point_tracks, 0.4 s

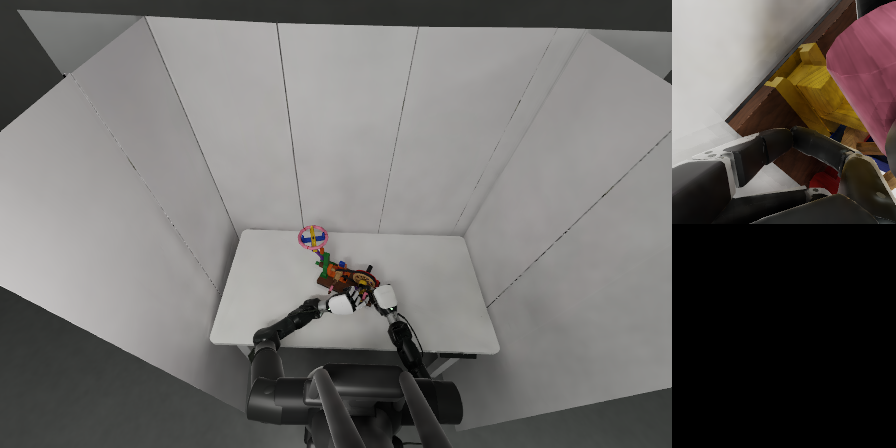R 152 327 1257, -33 20 92, -32 -94 9, 0, tips -3 146 169, -4 162 173, -9 119 109, -35 125 113, -59 129 105. L 116 298 1162, 76 -30 58, 61 0 -79, 16, tips 6 135 177, 8 173 178, 12 121 112, 39 124 115, 64 129 106. Camera 1200, 1 -64 -77
0: (382.9, 297.8, 1.147)
1: (370.7, 298.9, 1.256)
2: (369.2, 294.6, 1.258)
3: (-0.003, 0.146, 0.169)
4: (-0.004, 0.162, 0.173)
5: (-0.009, 0.119, 0.109)
6: (-0.035, 0.125, 0.113)
7: (-0.059, 0.129, 0.105)
10: (342.5, 309.7, 1.092)
11: (367.0, 296.7, 1.147)
12: (361.0, 295.0, 1.176)
13: (0.006, 0.135, 0.177)
14: (0.008, 0.173, 0.178)
15: (0.012, 0.121, 0.112)
16: (0.039, 0.124, 0.115)
17: (0.064, 0.129, 0.106)

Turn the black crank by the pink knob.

0: (381.8, 298.7, 1.151)
1: (369.7, 300.4, 1.259)
2: (368.2, 296.1, 1.261)
5: (-0.009, 0.119, 0.108)
10: (344.5, 312.9, 1.102)
11: (367.6, 299.3, 1.162)
12: (364.4, 298.2, 1.178)
13: (0.006, 0.134, 0.177)
